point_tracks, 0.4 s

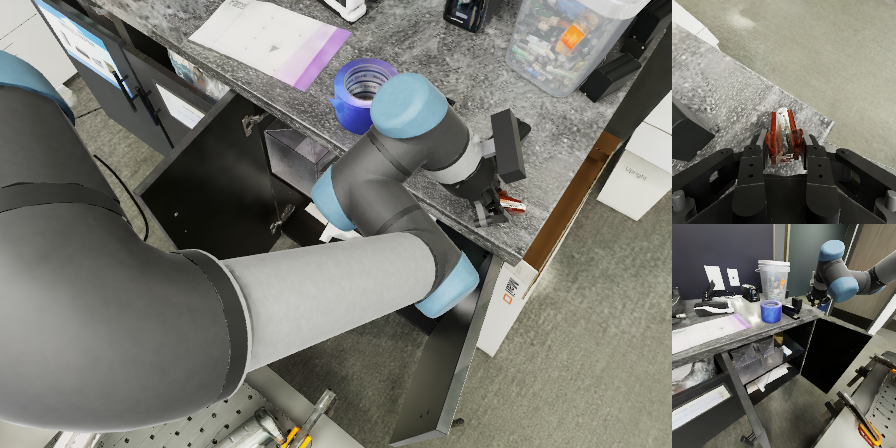R 249 -30 748, 61 36 71, -2 90 -44, 29. Camera 713, 0 -43 -90
0: (466.4, 170.1, 0.663)
1: (497.4, 190.7, 0.759)
2: (501.2, 218.8, 0.737)

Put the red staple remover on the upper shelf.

0: (466.1, 167.7, 0.660)
1: (498.8, 196.4, 0.749)
2: (500.4, 208.1, 0.740)
